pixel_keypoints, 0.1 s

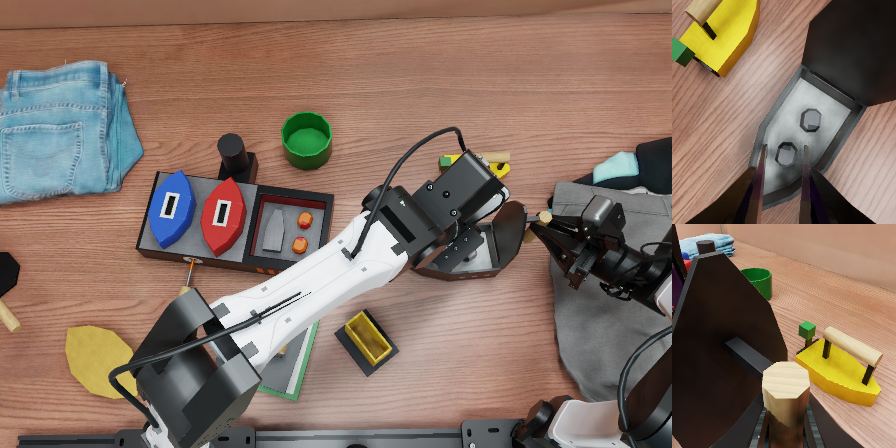R 293 0 808, -75 -50 43, 64 -73 26, 17. L 162 6 794, 39 0 92, 62 74 -26, 28. Camera 893, 0 -34 -94

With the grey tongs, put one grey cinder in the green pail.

R784568500699507503707492497 L595507500625524501604490499
